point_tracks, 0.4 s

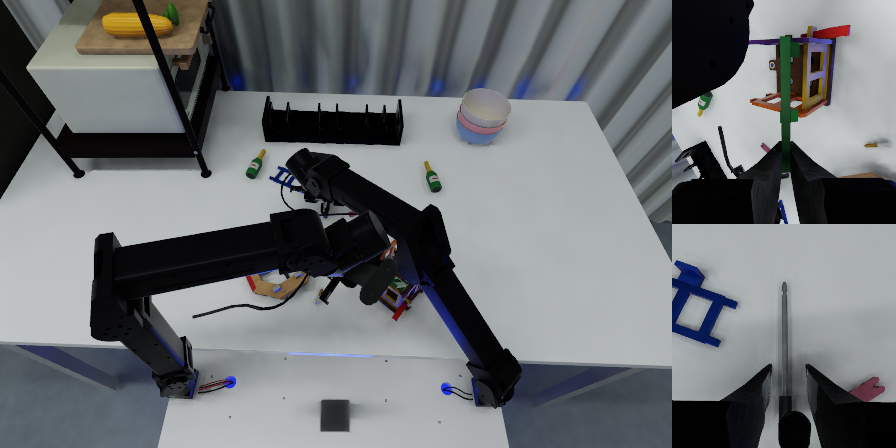R -20 -76 1022, 8 2 100, 99 12 -8, 26. L 50 69 734, 36 12 92, -56 82 11, 6. Camera 853, 1 -56 -83
0: (323.4, 190.3, 0.902)
1: (319.9, 194.0, 1.024)
2: (337.1, 196.0, 1.020)
10: (340.4, 257.8, 0.623)
11: (359.0, 266.2, 0.735)
12: (366.7, 255.0, 0.732)

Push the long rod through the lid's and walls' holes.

0: (323.7, 191.3, 0.924)
1: (320.2, 195.0, 1.045)
2: (336.7, 196.7, 1.042)
10: (340.4, 257.9, 0.623)
11: (359.8, 264.9, 0.735)
12: (365.8, 256.2, 0.733)
